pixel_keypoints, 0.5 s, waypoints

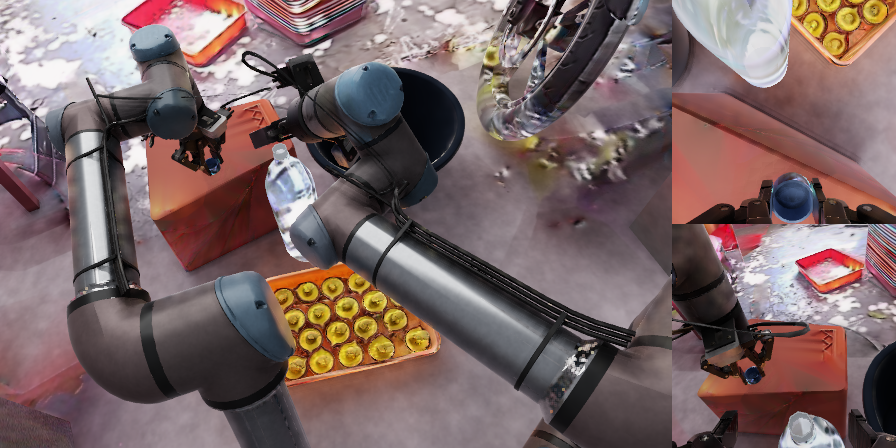R -98 -165 857, -47 -1 88, 81 -40 43, 88. L -270 -130 1041, 9 54 84, -56 73 -41, 33. Camera 1062, -9 -54 -84

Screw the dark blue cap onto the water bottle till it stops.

R498265351434324364495348363 L358352500373415506379406494
